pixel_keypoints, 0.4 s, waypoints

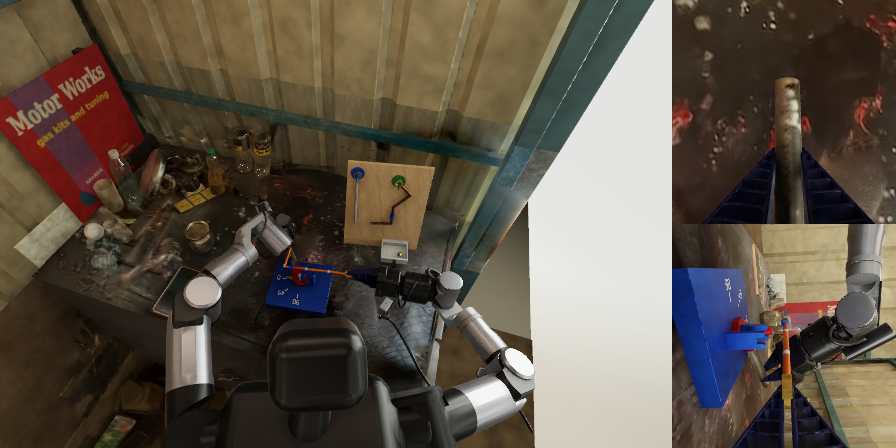R 42 151 1064, -99 -11 13, -3 -64 -76, 7. L -194 30 1258, -6 -2 100, 89 -46 4, 22. Camera 1040, 0 -63 -78

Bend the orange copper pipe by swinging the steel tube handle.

R549583510510577507510573513 L442515500448510500444514500
